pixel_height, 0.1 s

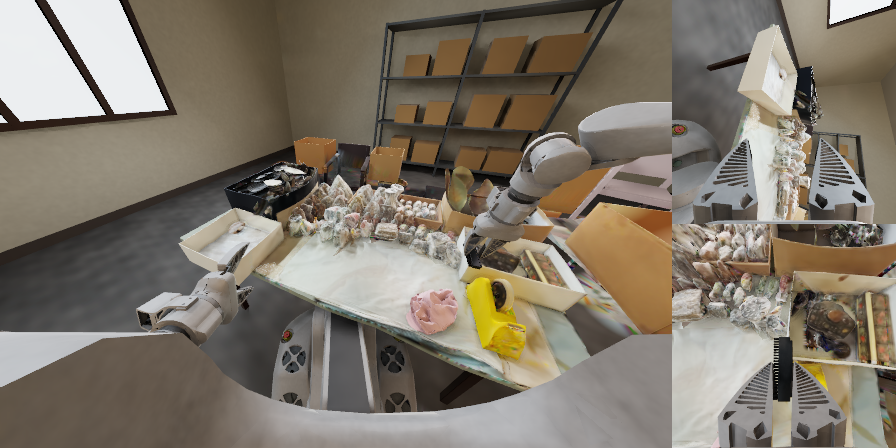R 445 434 440, 9 97 22, 94 -1 -35, 33. L -242 388 342, -1 39 92, 2 -92 39, 119. Base. Camera 587, 0 58 81, 100 1 0

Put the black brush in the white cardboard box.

R478253152500501500494 L247267198500500500499 B500500500
